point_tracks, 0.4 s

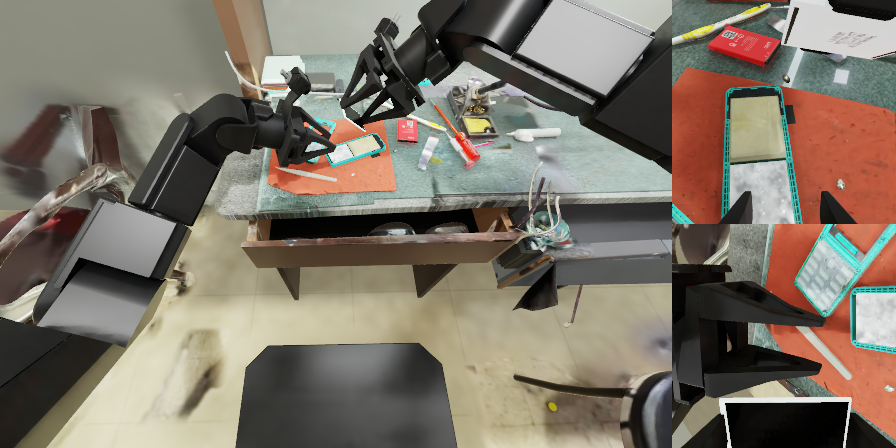R 35 -186 440, -72 41 56, 66 17 73, 52. L -17 -151 498, 86 2 51, 28 81 -51, 31. Base. Camera 429, 0 -49 -87
0: (423.8, 53.3, 0.373)
1: (343.0, 98.2, 0.414)
2: (369.8, 119.6, 0.466)
10: (261.7, 128.7, 0.436)
11: (330.6, 151.0, 0.485)
12: (323.2, 132.9, 0.511)
base: (0.000, 0.000, 0.000)

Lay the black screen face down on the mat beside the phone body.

0: (431.4, 74.0, 0.390)
1: (347.2, 97.4, 0.406)
2: (363.9, 125.1, 0.462)
10: (250.4, 127.1, 0.434)
11: (325.0, 149.6, 0.458)
12: (319.0, 124.4, 0.494)
